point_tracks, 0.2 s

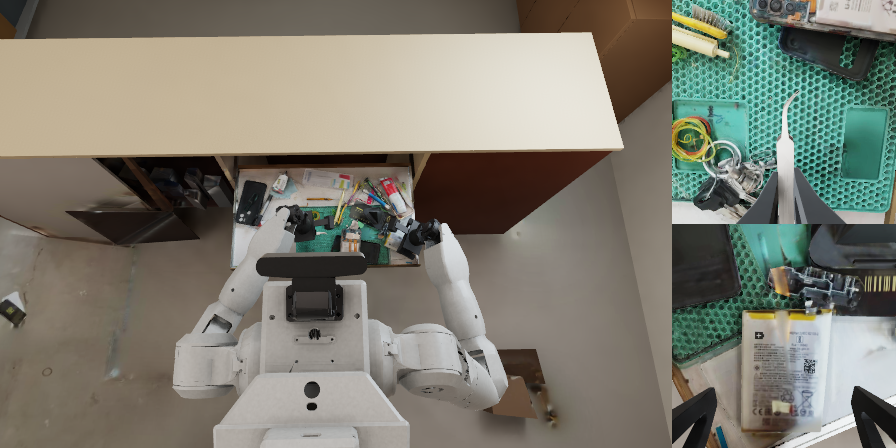R 239 60 1416, -33 17 93, 41 -86 30, 84. L -85 32 1400, 27 28 92, 6 95 -30, 9. Camera 1404, 0 -32 -95
0: (421.0, 236.3, 1.305)
1: (398.1, 254.0, 1.401)
2: (408.5, 228.4, 1.432)
10: (299.8, 223.6, 1.289)
11: (312.0, 237.1, 1.396)
12: (311.6, 229.1, 1.405)

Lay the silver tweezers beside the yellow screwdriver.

0: (421.0, 236.3, 1.305)
1: (398.0, 254.0, 1.401)
2: (408.5, 228.3, 1.432)
10: (300.7, 216.6, 1.294)
11: (312.7, 229.4, 1.402)
12: (312.5, 224.0, 1.408)
